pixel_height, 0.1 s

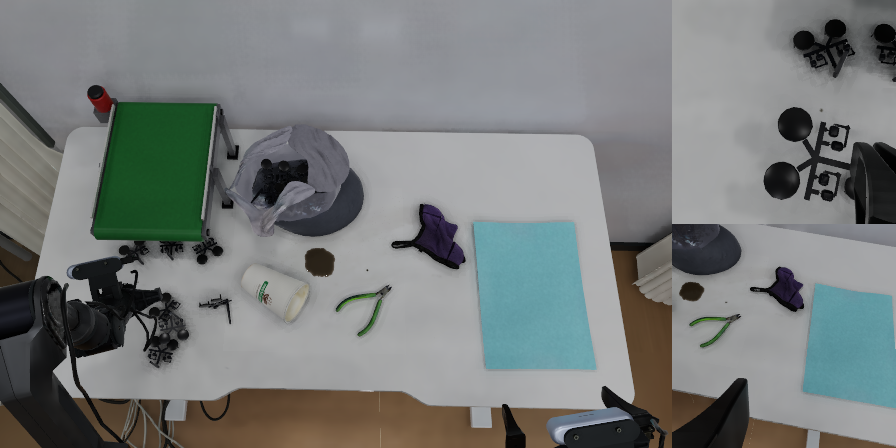R 281 761 48, -9 66 75, 98 -5 17, 125. L -394 1012 267, -16 84 52, 97 3 26, 4. Camera 1116, -1 93 37, 100 1 0

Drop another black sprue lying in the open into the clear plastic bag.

R558406355 L127295103498500499496
